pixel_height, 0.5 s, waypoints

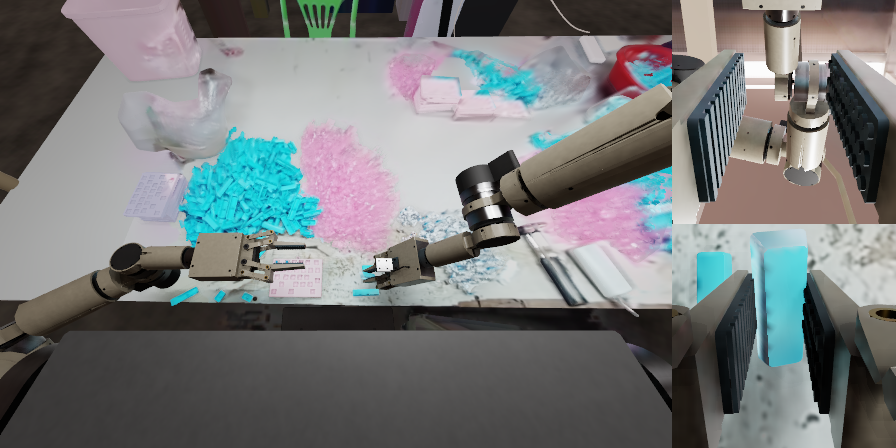R 81 585 118, -48 88 0, -1 0 100, 16. L -74 410 120, 100 0 1, -1 0 100, 29. Base. Head 0 66. Camera 639, -1 91 41, 100 1 0

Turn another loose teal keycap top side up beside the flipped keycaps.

R370276047500500482496 L297256230500500500502 B500500500
